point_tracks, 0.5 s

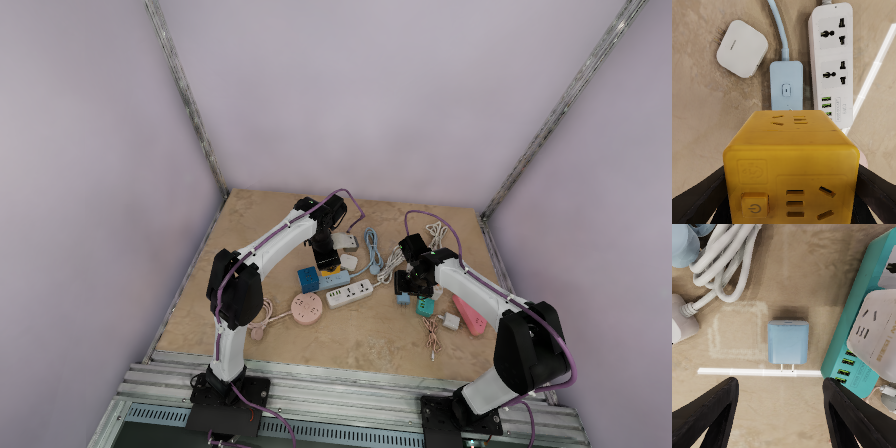R 226 209 847, -3 48 88, 100 8 -1, 56. L -23 114 832, 15 59 79, 27 75 -61, 60. Camera 871, 3 -64 -77
0: (418.6, 278.5, 0.742)
1: (395.2, 289.0, 0.847)
2: (419.3, 291.1, 0.846)
10: (321.1, 239.4, 0.737)
11: (331.9, 271.4, 0.808)
12: (325.5, 250.1, 0.857)

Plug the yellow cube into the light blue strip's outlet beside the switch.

0: (418.4, 278.6, 0.742)
1: (395.3, 289.8, 0.847)
2: (419.3, 291.8, 0.846)
10: (322.7, 241.8, 0.748)
11: (330.7, 267.7, 0.831)
12: (327.6, 257.3, 0.855)
